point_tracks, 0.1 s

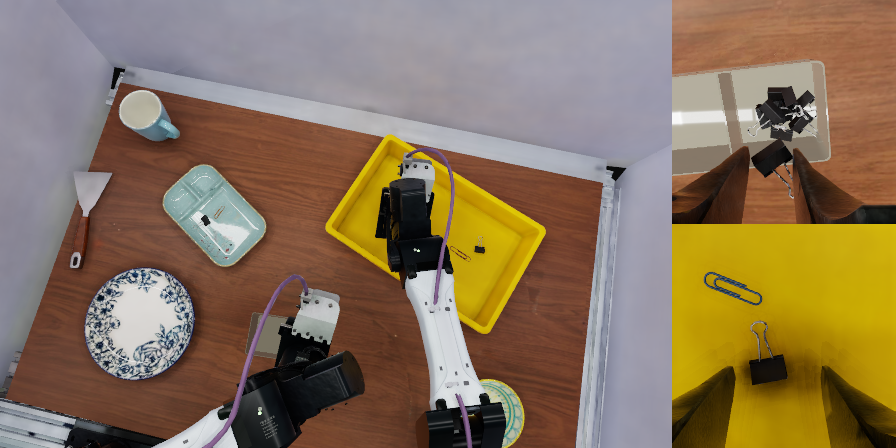R 130 -6 872, 7 -37 93, 99 11 -3, 46. L -51 210 736, 11 -32 94, 97 26 -2, 23. Camera 882, 0 -21 -98
0: (403.8, 245.2, 0.761)
1: (383.0, 219.2, 0.873)
2: (415.2, 222.6, 0.871)
10: (292.6, 392.9, 0.623)
11: (318.5, 348.3, 0.735)
12: (294.8, 341.8, 0.736)

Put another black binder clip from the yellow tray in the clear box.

0: (401.5, 245.9, 0.768)
1: (380.7, 220.2, 0.880)
2: (413.0, 223.6, 0.878)
10: (298.1, 387.8, 0.658)
11: (320.4, 344.8, 0.769)
12: (309.9, 341.6, 0.771)
